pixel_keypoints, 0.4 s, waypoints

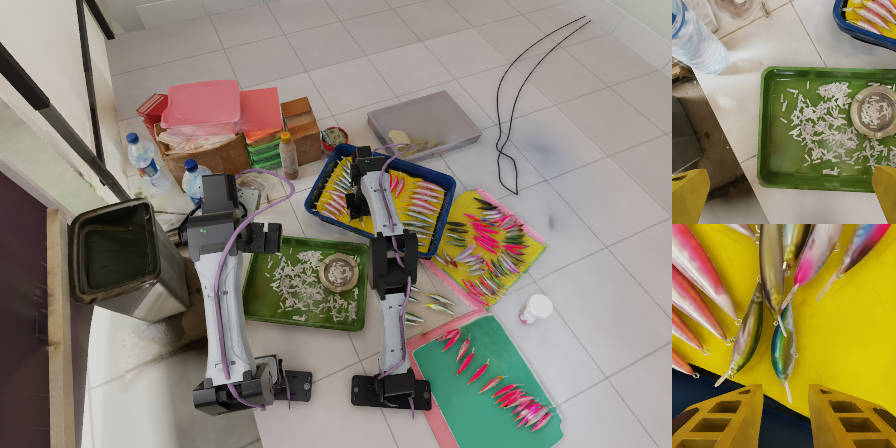R 78 -24 1048, -2 43 90, 99 -12 8, 27. L -190 26 775, 0 5 100, 100 6 0, 94. Camera 994, 1 -50 -87

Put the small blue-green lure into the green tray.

R530463521519491520532489519 L399516500441520500388516500
